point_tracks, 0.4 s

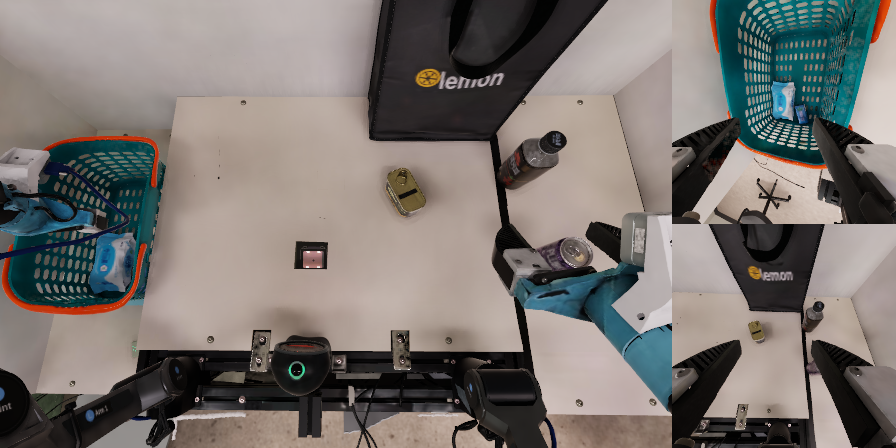R 259 14 382, 0 -54 84, 100 -3 -2, 92. L -494 3 577, -27 18 95, 96 7 27, 92. Camera 834, -1 -28 -96
0: (633.1, 313.6, 0.280)
1: (506.2, 237.2, 0.383)
2: (602.2, 234.1, 0.381)
10: (15.8, 211.2, 0.464)
11: (96.8, 227.5, 0.592)
12: (22.2, 223.5, 0.562)

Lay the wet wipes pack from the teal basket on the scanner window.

10: (28.6, 219.3, 0.512)
11: (99.2, 238.6, 0.638)
12: (30.4, 233.7, 0.608)
